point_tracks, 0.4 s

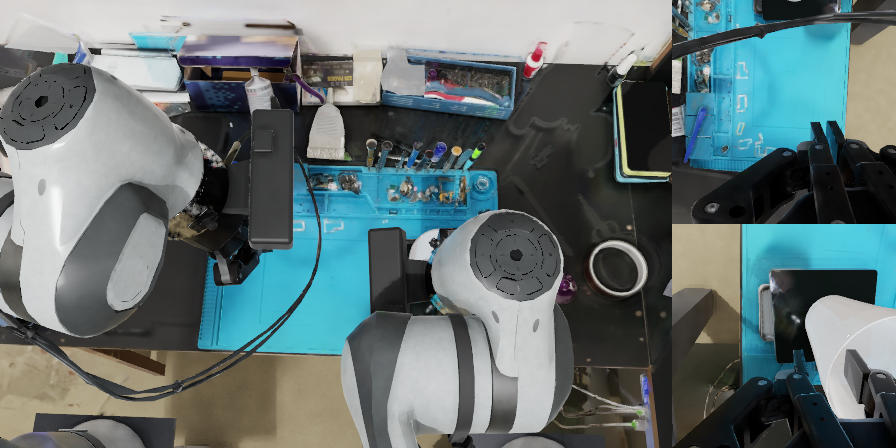R 135 87 809, 0 18 98, -2 -98 18, 32. L -85 21 716, 29 29 91, 1 95 -30, 7. Camera 963, 0 -30 -95
0: (460.6, 283.8, 0.691)
1: (443.9, 313.2, 0.805)
2: (441.8, 271.7, 0.814)
10: (209.5, 209.5, 0.607)
11: (259.9, 254.1, 0.712)
12: (260.5, 231.2, 0.720)

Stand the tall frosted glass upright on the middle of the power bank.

0: (476.3, 279.2, 0.634)
1: (455.9, 311.4, 0.747)
2: (453.5, 267.5, 0.756)
10: (209.5, 209.8, 0.607)
11: (259.9, 254.0, 0.712)
12: (260.5, 231.6, 0.720)
